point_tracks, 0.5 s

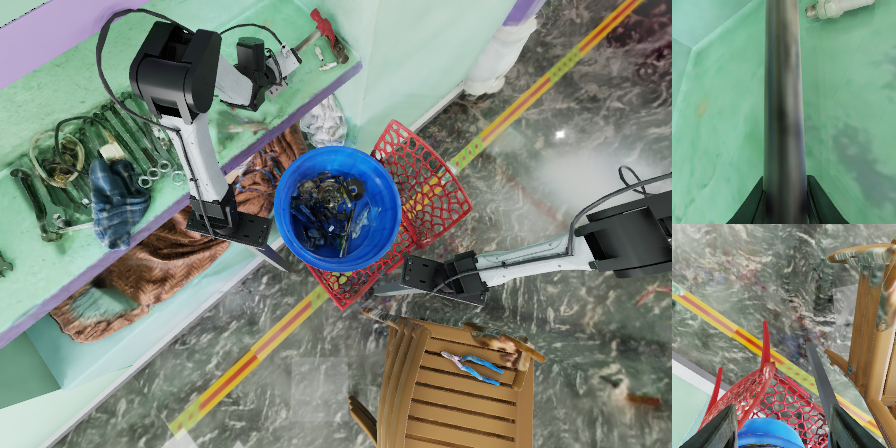R 633 47 724, 7 26 96, -18 95 -24, 48. L -168 -453 841, 20 -66 72, 58 67 46, 20. Camera 1136, 2 -26 -97
0: (635.0, 231.5, 0.609)
1: (590.2, 229.6, 0.732)
2: (591.1, 256.2, 0.716)
10: (261.9, 79.7, 0.755)
11: (282.5, 73.2, 0.851)
12: (273.3, 60.5, 0.832)

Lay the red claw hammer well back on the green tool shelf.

0: (621.6, 310.8, 0.654)
1: (577.3, 297.1, 0.779)
2: (576.8, 323.3, 0.760)
10: (241.9, 45.8, 0.756)
11: (263.1, 46.5, 0.857)
12: (257.6, 41.1, 0.851)
